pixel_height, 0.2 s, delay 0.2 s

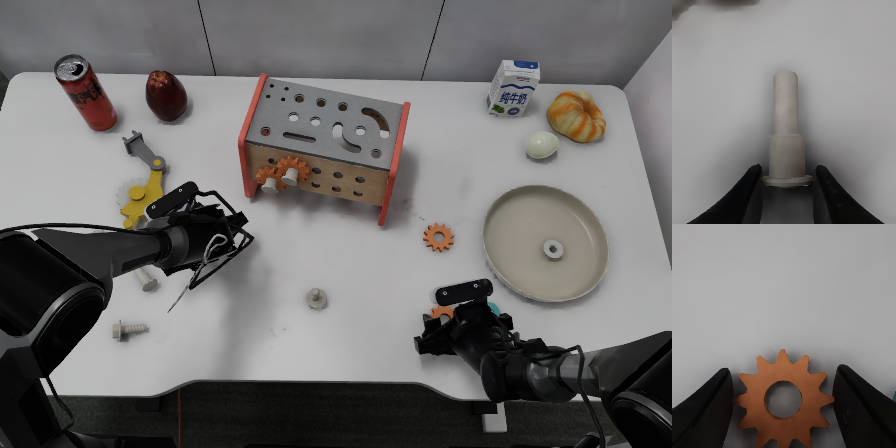R 194 835 221, -15 83 54, 97 1 26, 51. L -194 834 335, -23 93 30, 78 -1 63, 24. Camera 851, 2 91 41, 100 -3 0

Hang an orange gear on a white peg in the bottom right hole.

R448317030505499503458 L203245030503502498476
